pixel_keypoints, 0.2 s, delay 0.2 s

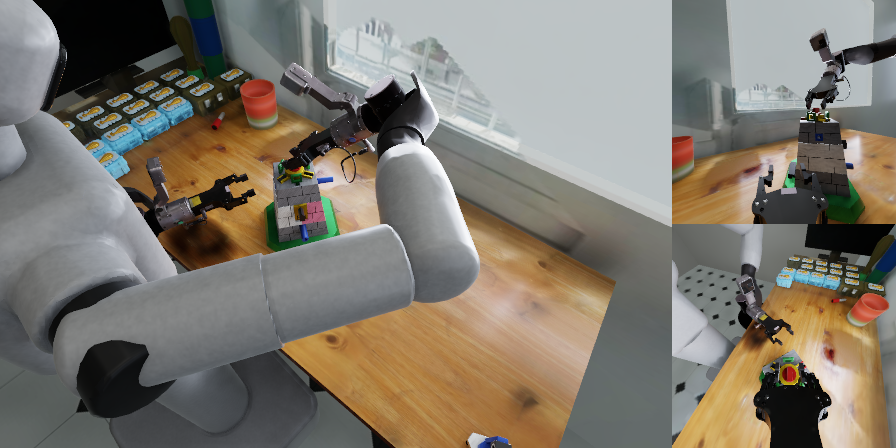R -92 -142 756, -73 20 65, 33 -74 59, 36. L -225 -94 878, 89 -40 20, 44 70 -56, 51. Camera 735, 0 -62 -78

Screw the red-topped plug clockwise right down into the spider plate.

R498377513452420510464393514 L363471500414460498406429502
